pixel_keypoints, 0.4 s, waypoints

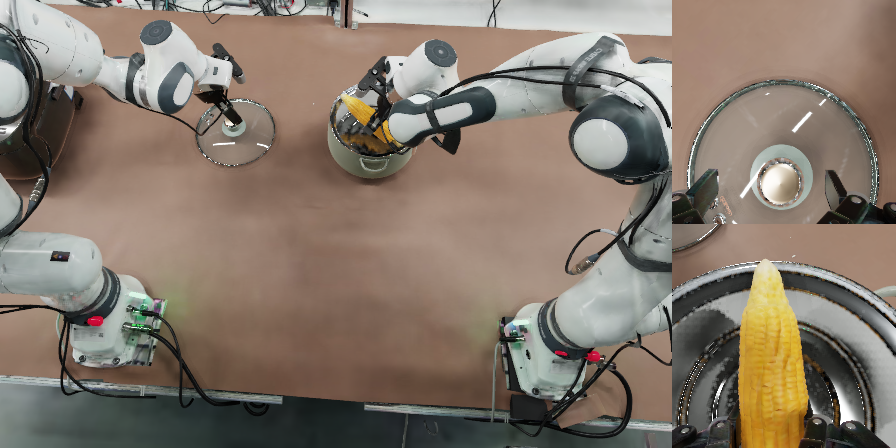R 101 -278 1158, -32 18 93, 55 -77 33, 43. L -296 -317 1183, 21 20 96, 59 75 -29, 86. Camera 1071, 1 -37 -93

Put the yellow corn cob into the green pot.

R556330512535361517539352505 L363271421396328429376291429
